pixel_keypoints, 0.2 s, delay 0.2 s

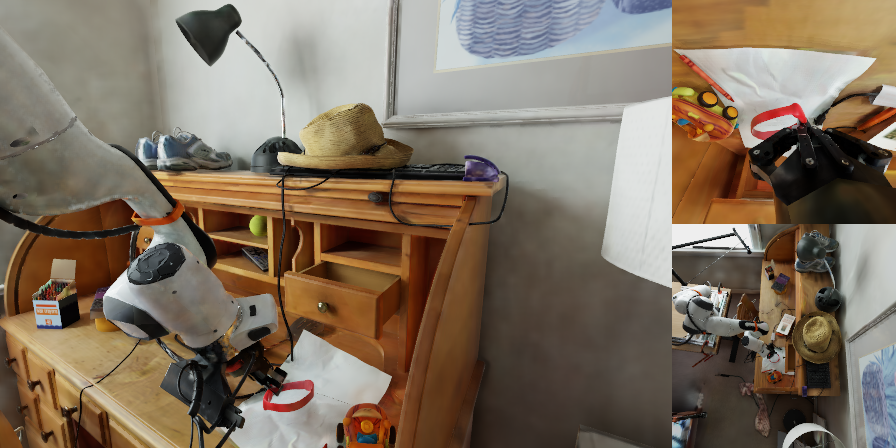R -112 301 610, 33 74 59, -81 -9 57, 5. Camera 464, 0 -98 -20

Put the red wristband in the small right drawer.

R409594422446662436438657432
